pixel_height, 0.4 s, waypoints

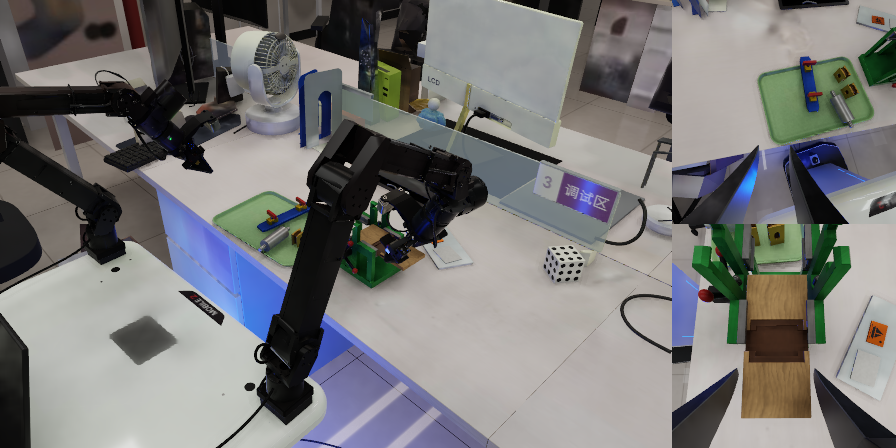R 135 660 890, -35 86 38, 74 0 67, 78. L -306 596 1137, 53 79 31, 53 -2 -85, 30. Camera 754, 0 55 83, 100 0 0

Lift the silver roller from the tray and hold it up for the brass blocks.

R404249100500500499501 L235189123466484521517
